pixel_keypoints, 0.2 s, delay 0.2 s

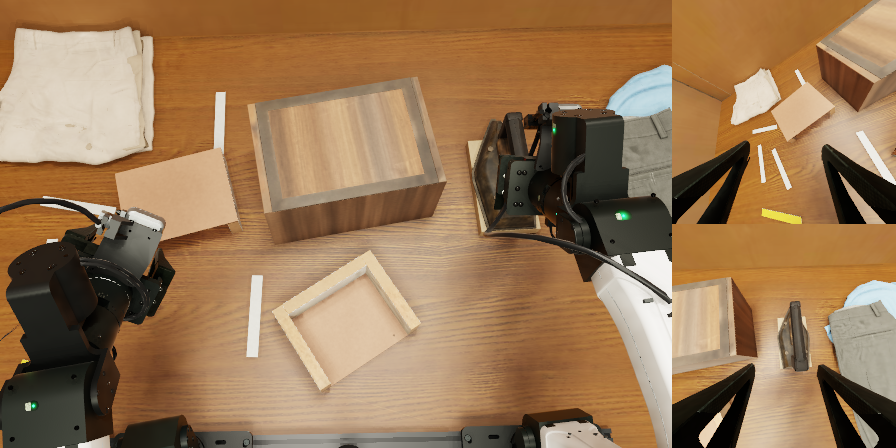R 254 -68 745, 2 -31 95, 100 1 -1, 68. L -256 26 691, -6 -52 85, 87 39 30, 76. Camera 907, -1 -35 -94

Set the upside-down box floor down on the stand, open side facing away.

R724437612665408595719405596 L281642636331564610290506590
